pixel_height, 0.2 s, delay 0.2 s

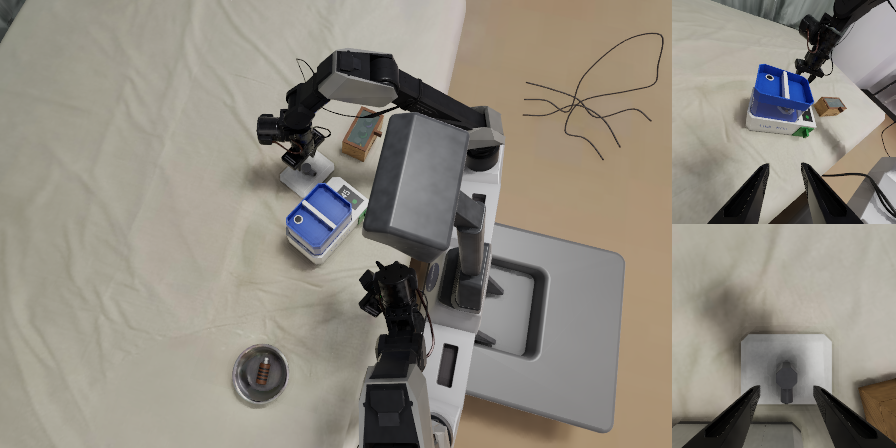R -84 972 476, -1 100 0, 65 0 76, 49. L 82 837 148, -23 75 62, 63 -37 68, 30. Camera 1051, 0 96 29, 100 0 0

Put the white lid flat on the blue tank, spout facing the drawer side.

R306163071500500500501 L374271214500500500499
